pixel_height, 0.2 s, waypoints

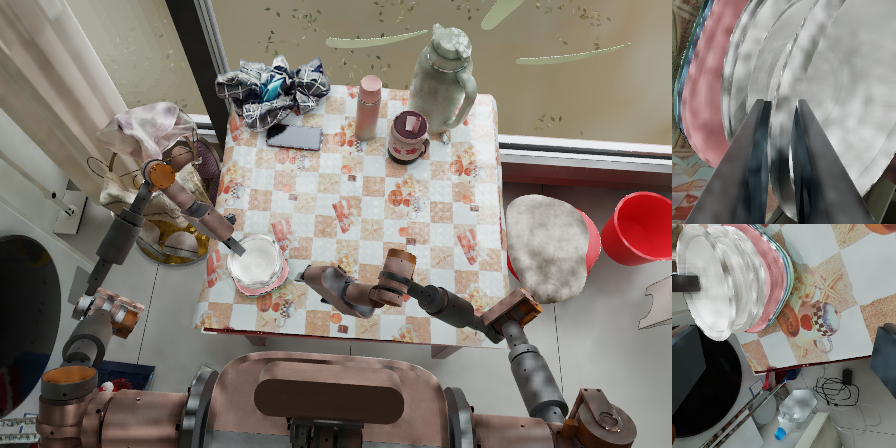R -37 1122 306, -50 82 29, 69 58 -43, 77. L -233 1212 430, 56 73 -39, 60 -68 -42, 9. Camera 1299, 1 92 38, 100 -1 0

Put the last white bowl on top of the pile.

R313288177500500500501 L238250087500500500499
